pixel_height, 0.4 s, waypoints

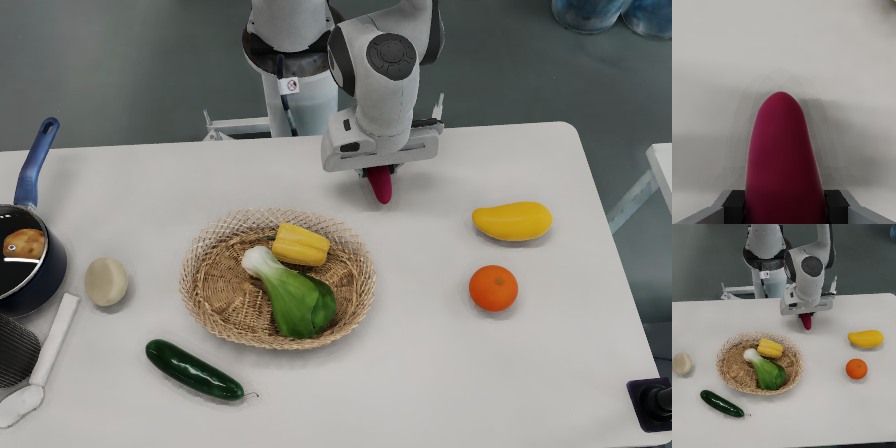R 73 835 548, 0 100 1, -99 0 -16, 40. Camera 874, 0 89 46, 100 0 0

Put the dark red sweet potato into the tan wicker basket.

R364190112500505500495
